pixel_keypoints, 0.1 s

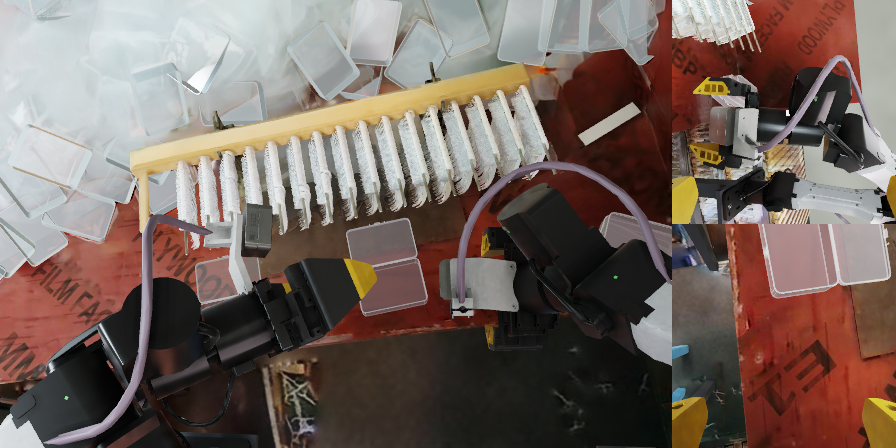R 182 77 849, -32 13 94, -3 -99 13, 78. L 10 56 666, 89 -34 31, 23 -24 -94, 93. Camera 933, -12 -33 -94

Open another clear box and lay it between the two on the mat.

R787592458723657476731507466 L389667500529576496497606503
